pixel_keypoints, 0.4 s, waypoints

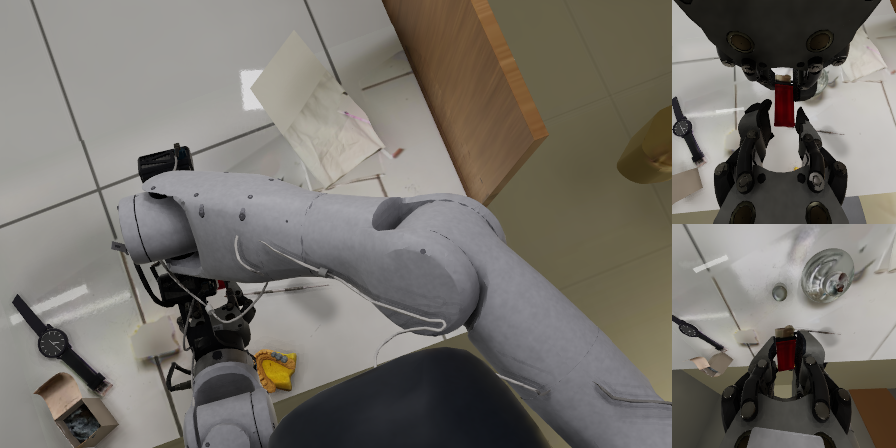R -181 31 1157, -1 13 99, 97 -25 5, 26. L -168 79 1145, -21 -66 73, 97 -25 5, 31. Camera 1265, 0 -19 -98

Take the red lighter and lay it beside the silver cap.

R356518500344543499395523500 L389685499386583499372588500
